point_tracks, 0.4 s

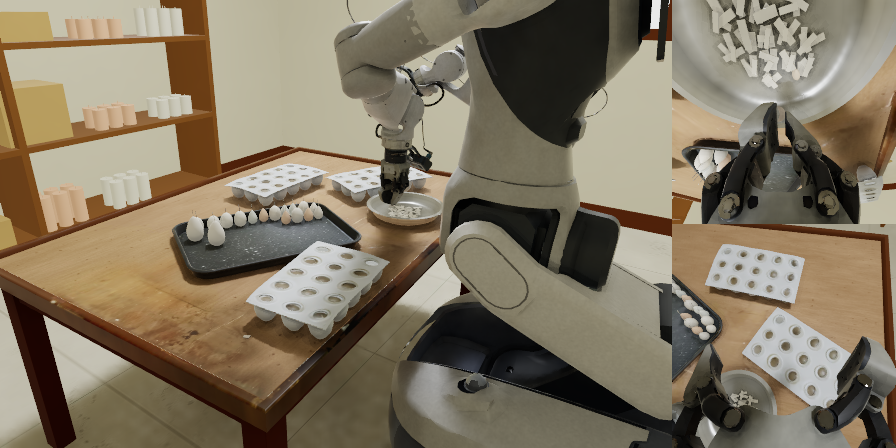R 113 -320 1409, -77 36 52, 40 -36 84, 126. L 148 -57 1285, -2 92 39, 60 32 -73, 6. Camera 509, 0 -92 -39
0: (411.1, 90.9, 1.346)
1: (366.4, 116.6, 1.347)
2: (383.6, 107.9, 1.471)
10: (395.6, 157.3, 1.237)
11: (396.1, 203.6, 1.275)
12: (389.4, 200.7, 1.294)

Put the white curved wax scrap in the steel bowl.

10: (396.1, 158.2, 1.262)
11: (395.9, 203.2, 1.302)
12: (390.7, 201.0, 1.316)
